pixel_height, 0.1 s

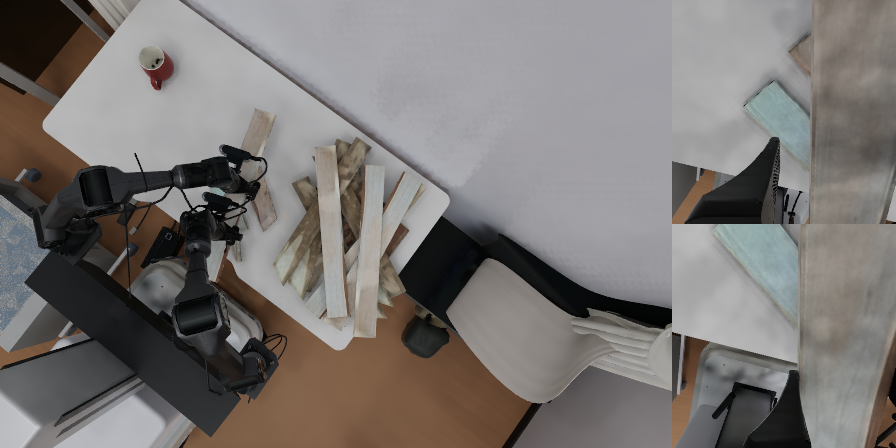R -322 1296 84, 0 100 -2, 95 -1 -31, 65. L -285 1294 213, -1 100 0, 95 1 -32, 95. Camera 1443, 0 100 8, 100 0 0

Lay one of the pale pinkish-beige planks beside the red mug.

R223232147500500500459 L236187149500500500496
